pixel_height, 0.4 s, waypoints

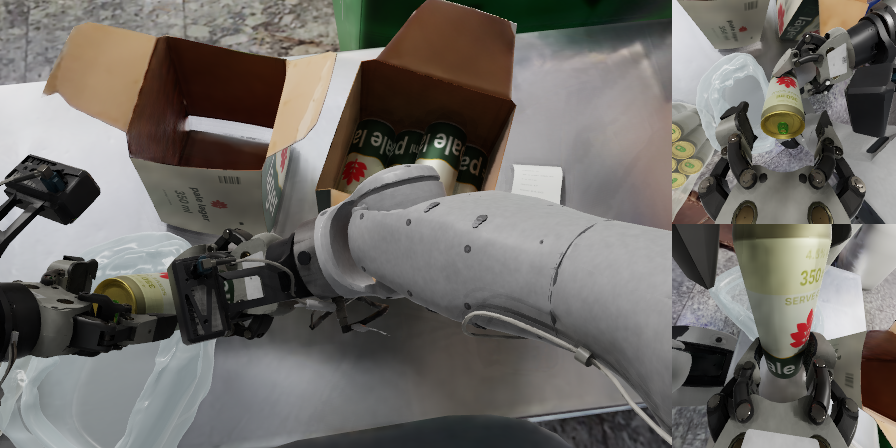R -144 655 166, -85 52 -11, -24 -20 95, 58. L -184 580 139, 45 84 29, 86 -34 -37, 87. Camera 912, 0 94 35, 100 0 0

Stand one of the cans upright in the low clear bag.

R192298257500500500474 L128308328501499501458
